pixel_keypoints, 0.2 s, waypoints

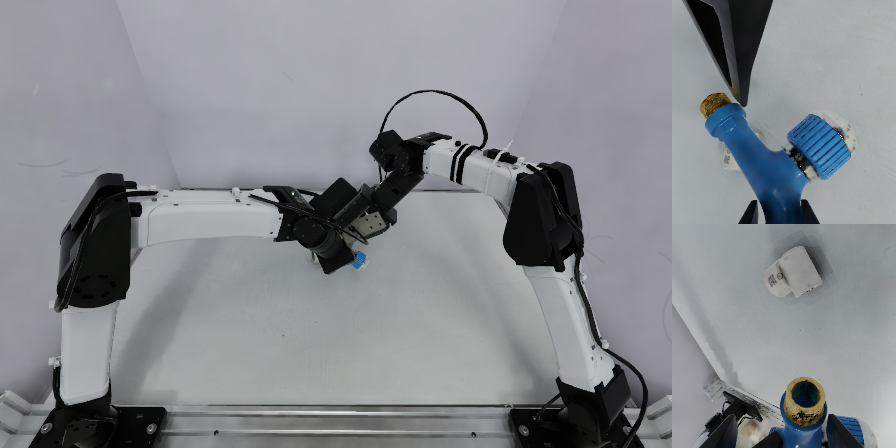R 43 8 747, -62 64 45, 77 62 17, 50. L 10 63 703, 26 27 93, 41 84 -36, 25. Camera 653, 1 -76 -65

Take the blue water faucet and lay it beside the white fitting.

R570429511522468509547498510 L483518514499540523492530509
